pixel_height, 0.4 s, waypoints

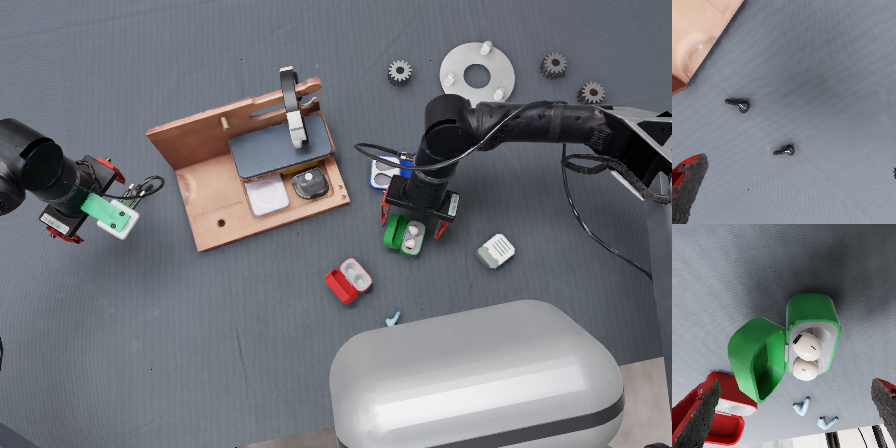R 121 962 238, -10 93 -35, 96 0 -29, 80. L -353 870 242, 0 100 0, -51 0 -86, 98. Camera 1024, 0 97 25, 100 0 0

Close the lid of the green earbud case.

R409231046499500501501 L098209154500500500501
